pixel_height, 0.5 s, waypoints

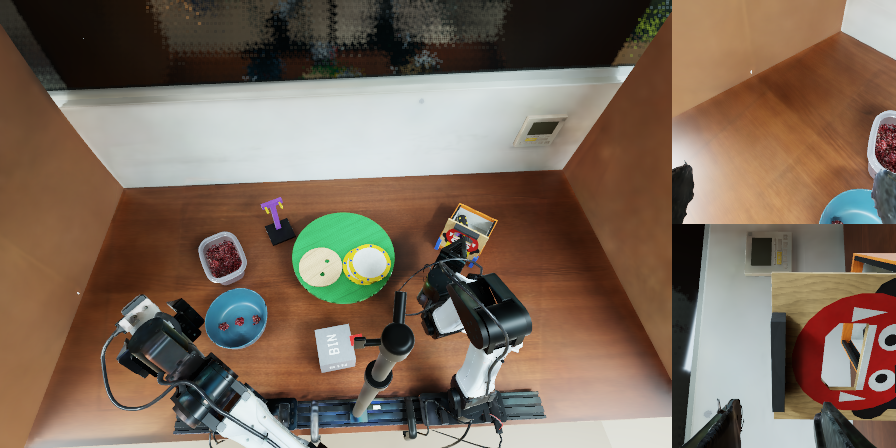R 318 853 492, 56 0 83, 0 100 -1, 33. L -363 673 222, -70 45 55, 62 -1 79, 90. Camera 1012, -1 83 55, 100 2 0

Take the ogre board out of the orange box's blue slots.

R465234161500501500497 L152325340500500500500
